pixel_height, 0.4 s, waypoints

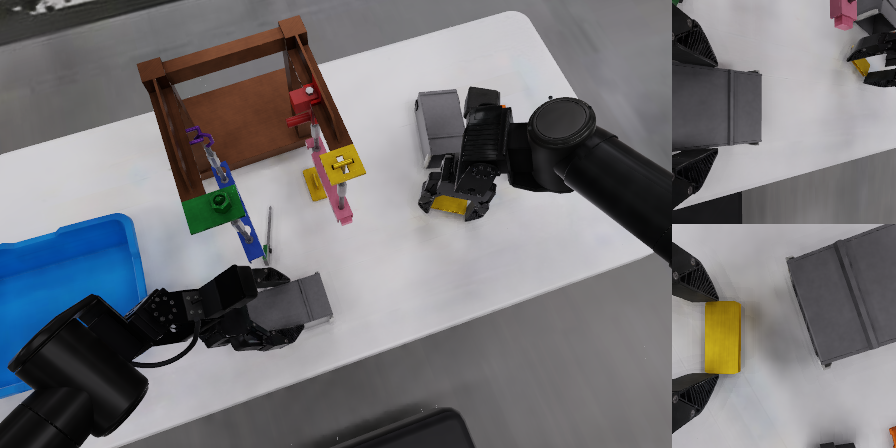R 202 803 327, 1 100 0, 98 -1 -21, 65. L -71 764 146, 66 71 23, 32 0 -95, 72. Camera 817, 0 94 35, 100 0 0

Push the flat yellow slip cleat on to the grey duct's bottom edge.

R454206050506483502458 L291305054500500500459
